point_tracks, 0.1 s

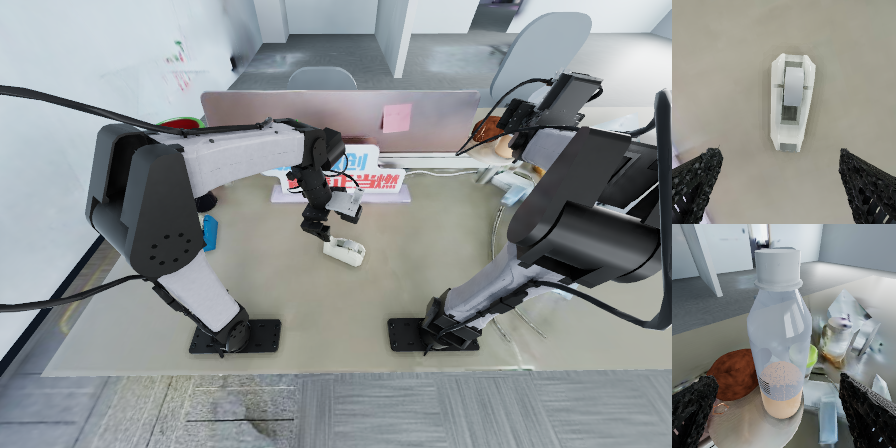R 506 -273 526, 57 -54 62, 82 46 -34, 94. L -9 1 551, 28 64 71, -36 76 -54, 94. Camera 558, 0 -59 -81
0: (537.0, 128.1, 0.452)
1: (510.7, 110.0, 0.546)
2: (562.3, 122.8, 0.507)
10: (316.8, 190.4, 0.466)
11: (324.3, 241.9, 0.520)
12: (340.0, 209.0, 0.582)

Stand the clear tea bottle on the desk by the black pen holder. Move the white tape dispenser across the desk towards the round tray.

10: (318.9, 190.2, 0.463)
11: (326.6, 242.7, 0.514)
12: (343.4, 210.2, 0.576)
